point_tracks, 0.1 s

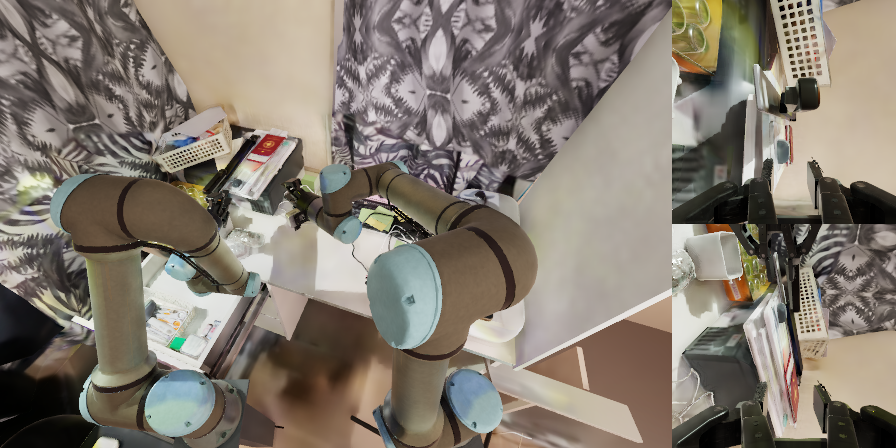R -160 -109 943, -63 -40 66, -16 -77 -62, 42. L -376 -94 996, 14 -71 69, 0 -70 -72, 31. Camera 919, 1 -63 -77
0: (307.6, 203.7, 0.864)
1: (289.1, 198.4, 0.963)
2: (284.1, 182.4, 0.924)
10: (211.3, 221.3, 0.914)
11: (224.4, 190.8, 0.978)
12: (228.4, 202.3, 1.015)

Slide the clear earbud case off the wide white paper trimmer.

0: (307.6, 203.8, 0.864)
1: (289.1, 198.4, 0.963)
2: (284.1, 182.4, 0.924)
10: (212.5, 219.6, 0.949)
11: (224.0, 189.8, 1.011)
12: (228.6, 200.7, 1.049)
